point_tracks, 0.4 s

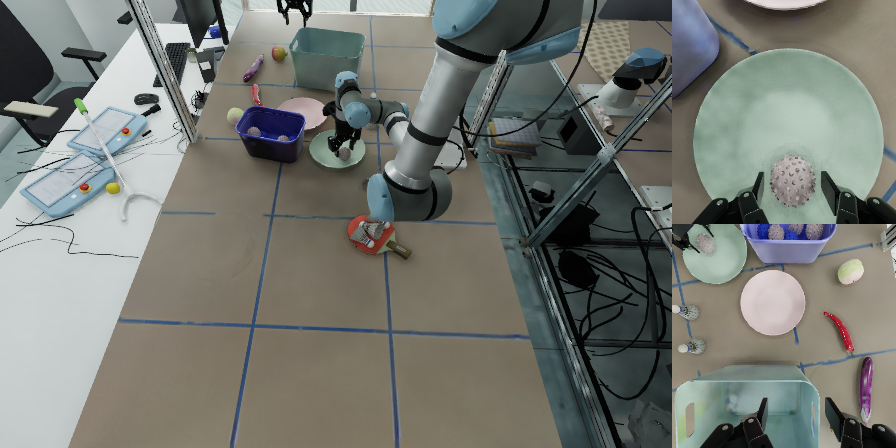R -162 -816 1394, -2 57 82, -98 -19 11, 70. L 32 -289 1363, -1 57 82, 83 -45 33, 69. Camera 988, 1 -58 -82
0: (293.8, -8.9, 1.295)
1: (307.0, 25.7, 1.389)
2: (285.7, 23.0, 1.399)
10: (345.1, 127.5, 1.265)
11: (353.1, 147.5, 1.378)
12: (334.8, 156.0, 1.348)

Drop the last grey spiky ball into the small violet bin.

10: (345.1, 128.0, 1.268)
11: (349.0, 150.0, 1.374)
12: (339.0, 154.6, 1.357)
